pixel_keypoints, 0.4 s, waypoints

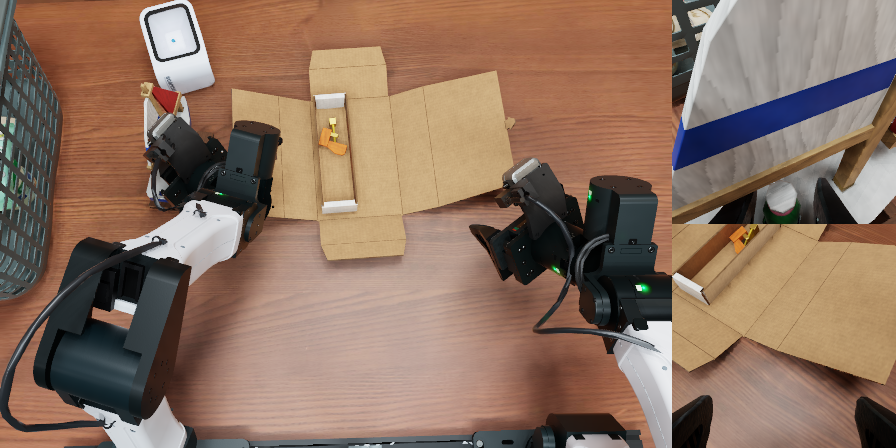R 208 -9 794, -44 -34 83, 80 -57 19, 69. L -240 -94 886, -73 -38 56, 59 -76 26, 26. Camera 901, 0 -32 -95

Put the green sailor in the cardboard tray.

R732542500637517500687461499 L385447501339392498326415503
